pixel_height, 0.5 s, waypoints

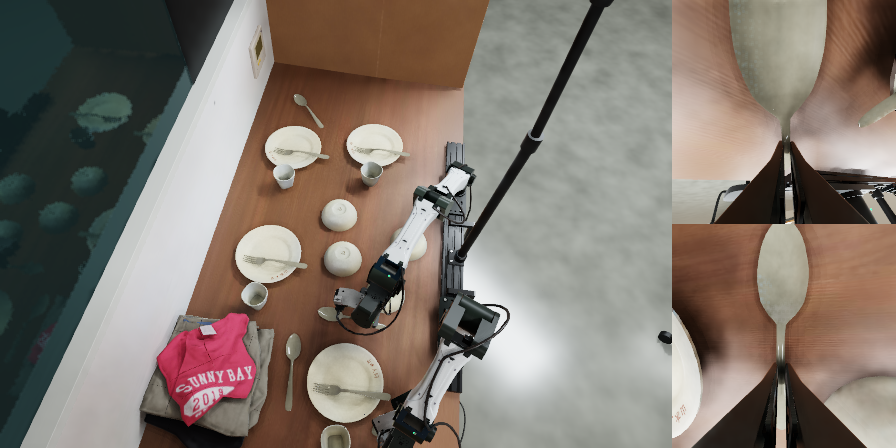R 69 1234 441, -28 96 -7, 23 14 96, 10. L 198 1232 192, 16 96 22, -42 -14 90, 9. Camera 1252, 0 85 53, 100 0 0

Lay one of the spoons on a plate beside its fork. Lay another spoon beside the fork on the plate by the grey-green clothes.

R359319031500500500490 L411414033499500501491
